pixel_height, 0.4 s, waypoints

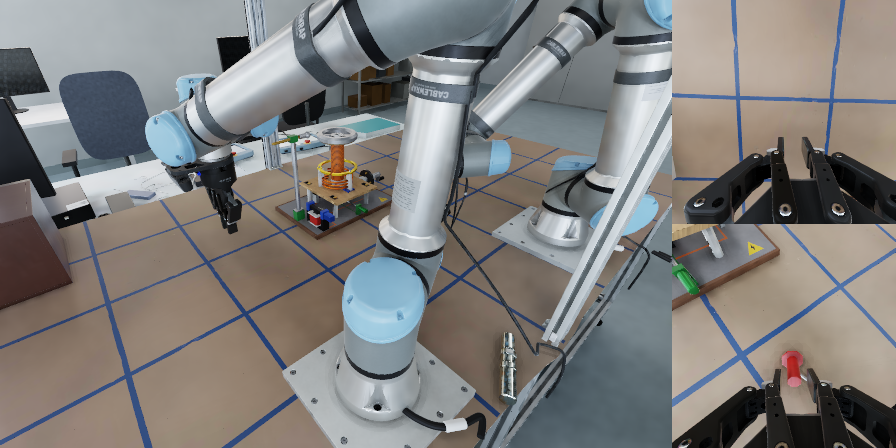R 240 530 797, 10 91 39, 99 -12 4, 36. L -257 421 655, 0 100 0, -65 0 76, 27. Camera 579, -1 54 84, 100 1 0

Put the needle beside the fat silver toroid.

R421230046500500500499 L229226158500500500501
